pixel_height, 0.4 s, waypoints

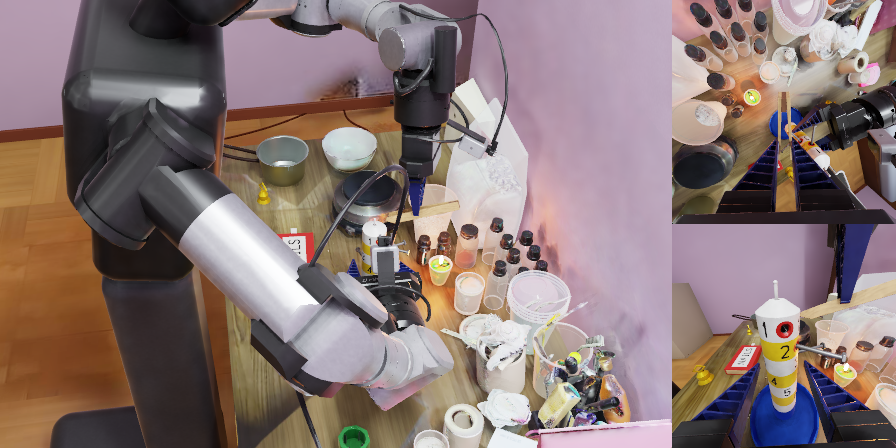R 64 982 984, -16 14 98, 99 0 16, 64. L 139 902 1030, 7 95 -30, -26 -28 -92, 19. Camera 1110, 0 67 74, 100 0 0

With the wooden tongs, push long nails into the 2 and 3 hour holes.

R374265130500500500500 L412195201495493502495
